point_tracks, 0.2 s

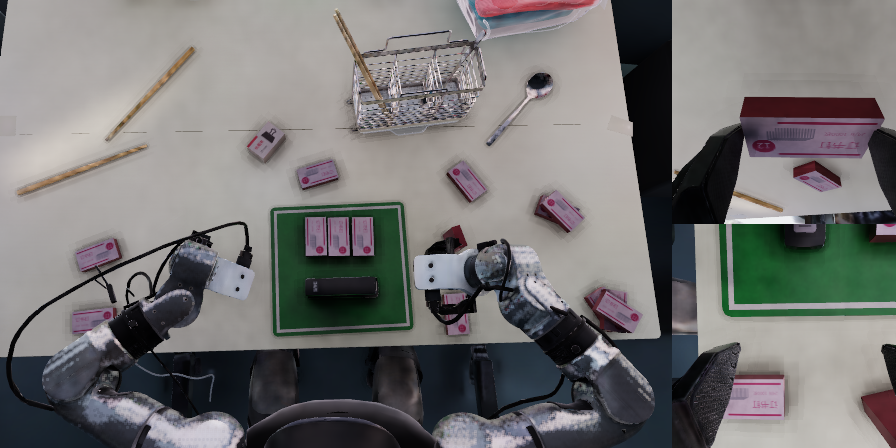R 154 91 787, -44 21 87, -4 -98 22, 79. L -230 71 799, -26 10 96, -33 93 -18, 68. Camera 863, 1 -21 -98
0: (485.6, 271.4, 0.683)
1: (435.2, 312.6, 0.777)
2: (430.2, 250.4, 0.798)
10: (193.2, 266.8, 0.684)
11: (183.8, 293.6, 0.791)
12: (204.3, 242.6, 0.807)

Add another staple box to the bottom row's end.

0: (502.2, 282.4, 0.680)
1: (445.8, 322.2, 0.771)
2: (439.9, 259.0, 0.791)
10: (222.4, 256.1, 0.689)
11: (211.3, 284.5, 0.796)
12: (224.5, 239.8, 0.811)
